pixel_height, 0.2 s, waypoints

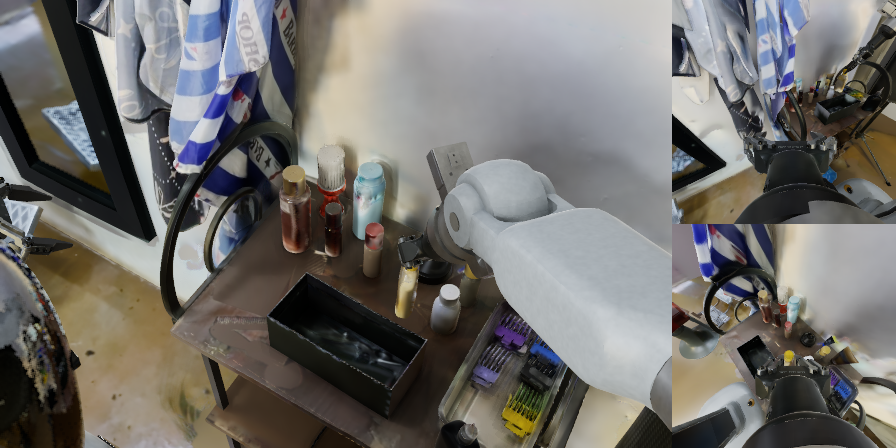R 106 716 560, -16 86 48, 95 1 30, 23. L -397 714 628, 68 59 43, 52 3 -85, 102. Camera 947, 0 75 66, 100 0 0

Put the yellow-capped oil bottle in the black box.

R403284244500529499485
